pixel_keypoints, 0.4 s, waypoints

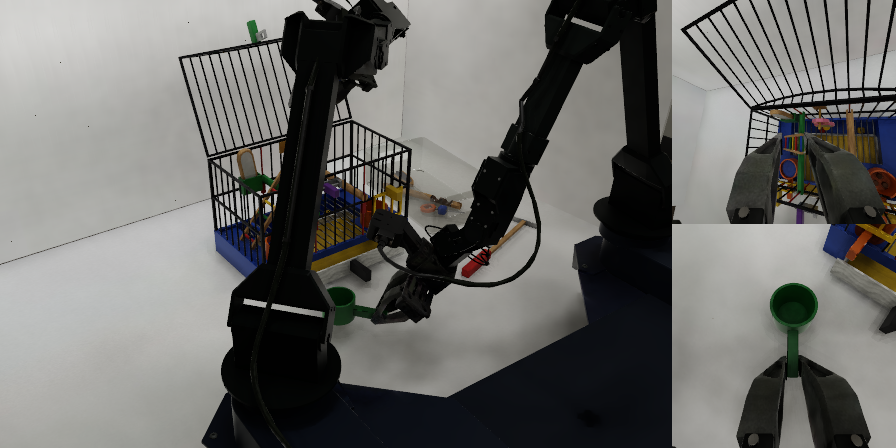R 65 132 1012, -60 58 55, 28 -49 82, 11. L -56 -199 1145, -66 48 58, 69 8 72, 23. Camera 668, 0 -87 -50

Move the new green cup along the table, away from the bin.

R596578498539650503543637494 L498214484463261502442260501
